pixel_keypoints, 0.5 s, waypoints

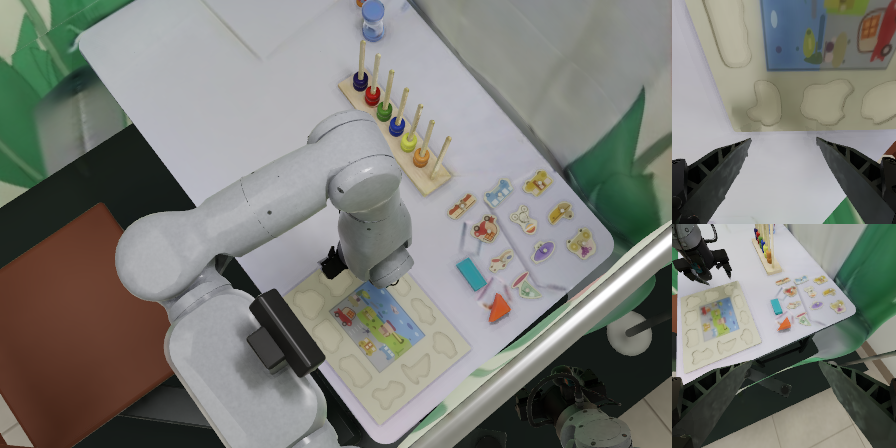R 343 252 1587, -14 -33 93, 97 -24 6, 78. L 12 41 1796, -21 -2 98, -78 60 -16, 78. Camera 1780, 0 -26 -97

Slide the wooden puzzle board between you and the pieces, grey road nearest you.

R732781500675738500734714500 L492459461464502464508451465
